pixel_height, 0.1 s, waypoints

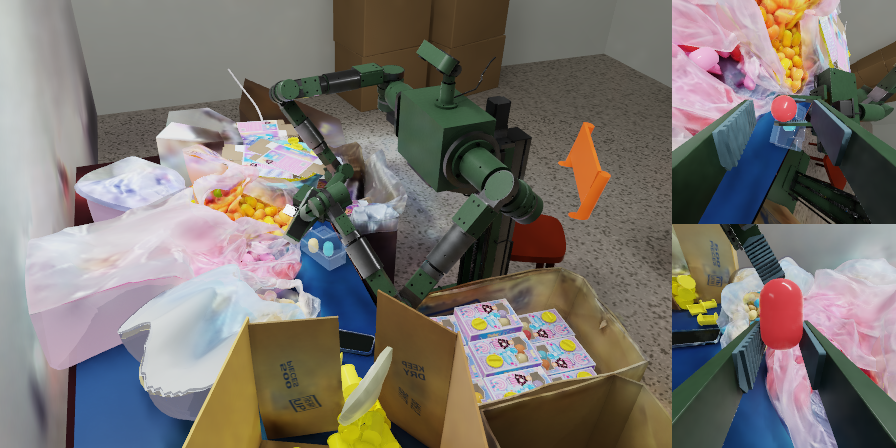R -111 1098 1585, -51 23 -83, -86 -11 50, 31. L -116 1043 1539, -24 65 72, 47 -57 67, 52. Camera 1286, 0 56 83, 100 0 0

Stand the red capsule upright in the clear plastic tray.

R299228188500500499489 L296224217500499501499
